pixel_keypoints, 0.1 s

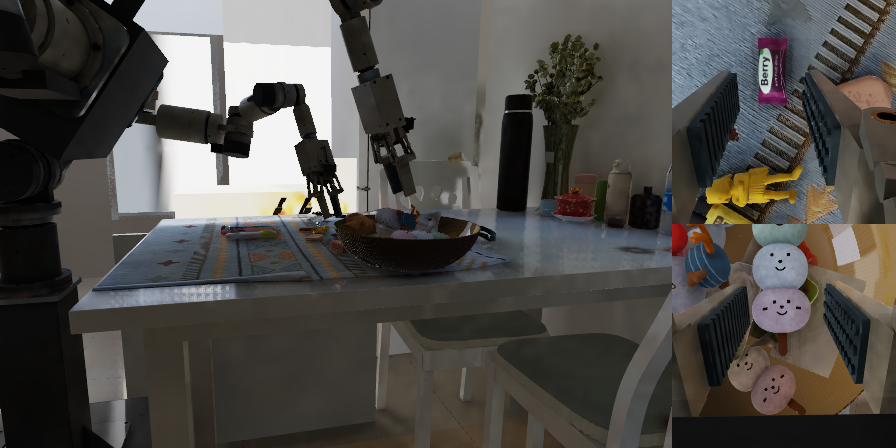R 114 -64 745, 32 91 26, 31 16 -94, 36. L -10 -29 1052, 28 95 -13, -71 12 -70, 31. Camera 214, 0 -99 -17

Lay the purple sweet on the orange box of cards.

R545343500560442497572446503 L483417500488488497505484502
